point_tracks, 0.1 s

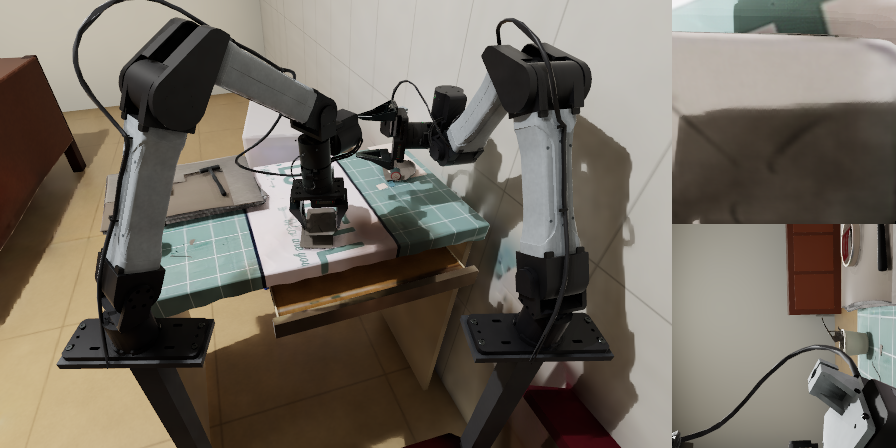R 58 -190 809, -100 1 -1, 0 80 60, 85. L -31 -4 784, 4 78 63, 100 -4 -2, 67. Camera 521, 1 -79 -62
0: (418.5, 135.5, 0.811)
1: (364.3, 111.8, 0.777)
2: (362.0, 157.9, 0.841)
10: (316.6, 172.7, 0.709)
11: (341.7, 221.4, 0.784)
12: (300.3, 223.1, 0.785)

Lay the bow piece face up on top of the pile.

0: (418.6, 135.5, 0.811)
1: (364.3, 111.6, 0.777)
2: (362.0, 158.0, 0.841)
10: (314.0, 180.9, 0.715)
11: (334.5, 230.3, 0.789)
12: (295.6, 230.3, 0.787)
